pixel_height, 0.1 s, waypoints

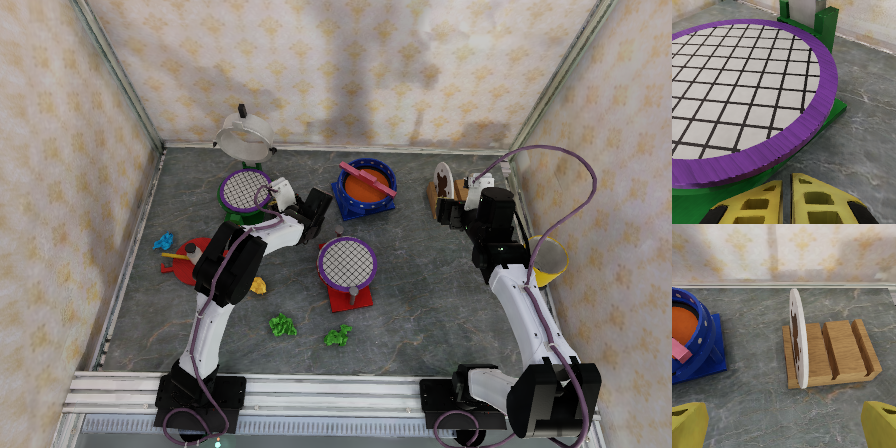R 310 763 503, -1 52 85, 100 0 1, 72. L -159 937 606, -58 44 68, 77 4 63, 0. Camera 995, 2 87 50, 100 -2 0

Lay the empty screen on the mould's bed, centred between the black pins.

R461201231500499499501 L274200071502500498501
